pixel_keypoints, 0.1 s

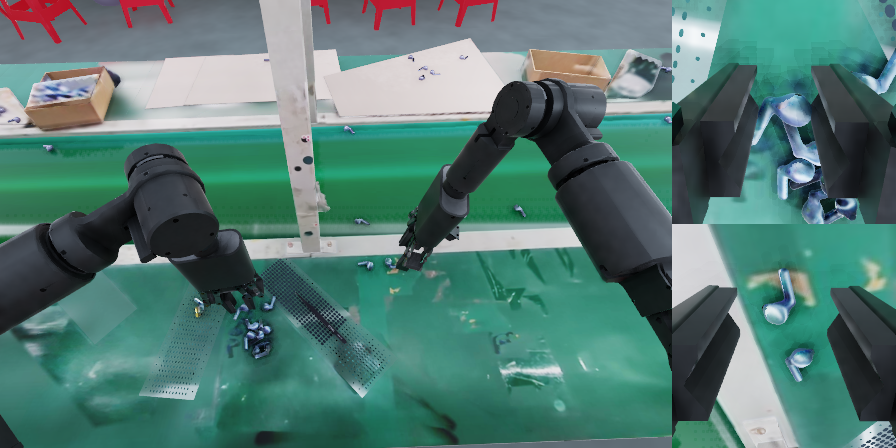R 134 56 639, -19 53 83, -22 80 -56, 39. L -175 145 607, 1 58 81, 98 -15 10, 22. Base. Camera 613, -1 -58 -81

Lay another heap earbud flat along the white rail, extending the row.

R595491499570522501567564496 L385570498414607504395622493 B500500500
